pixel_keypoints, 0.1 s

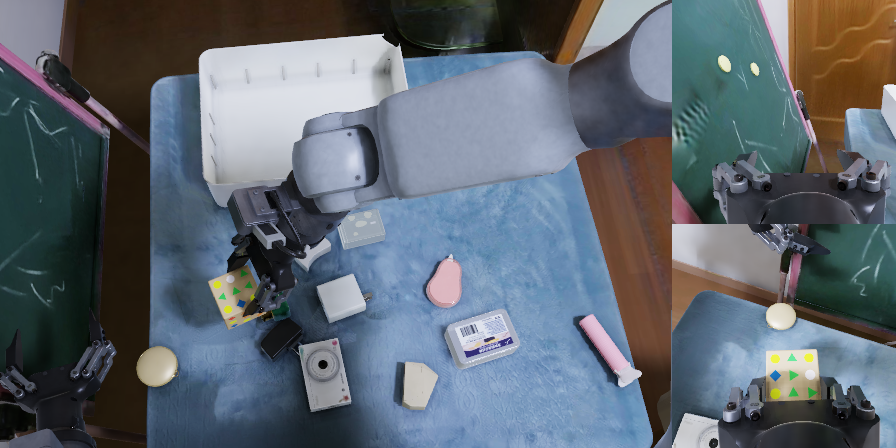R -126 90 943, -45 51 73, -41 -85 33, 56. L -355 124 920, -29 -69 66, 95 -28 13, 90. Camera 1016, 0 -43 -90

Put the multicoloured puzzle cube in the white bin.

R444493511412577520402541505
